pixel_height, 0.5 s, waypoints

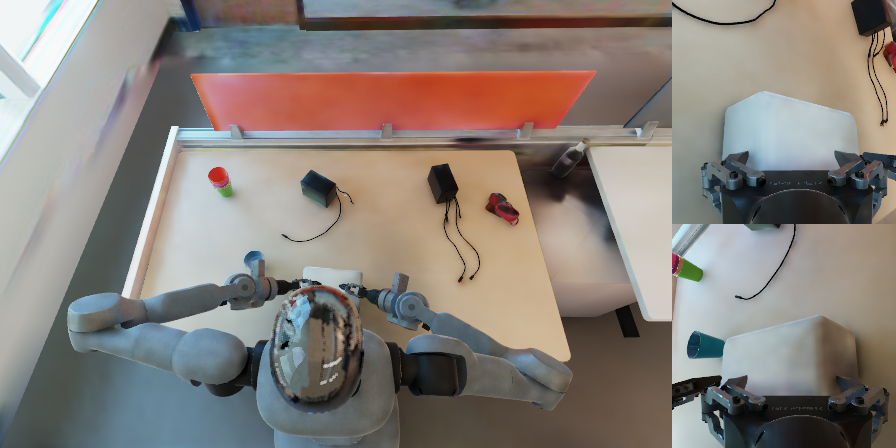R 22 1241 381, -57 71 40, 76 65 -8, 102. L -116 1243 397, 64 72 27, 76 -65 -8, 101. Camera 1366, -2 89 46, 100 2 0

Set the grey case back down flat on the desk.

R345285158500498507500 L317283155499503494501
